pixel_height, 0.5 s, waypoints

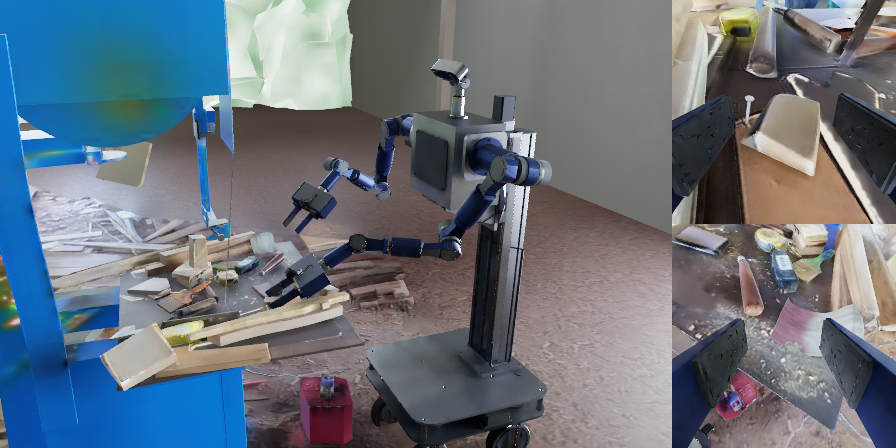R -161 757 2053, -61 61 -51, -74 -19 64, 56. L -187 812 1578, -83 50 -23, -27 -1 96, 72. Camera 860, 0 34 94, 100 0 0

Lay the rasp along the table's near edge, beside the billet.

R276244079507465471499 L279287098500500500501
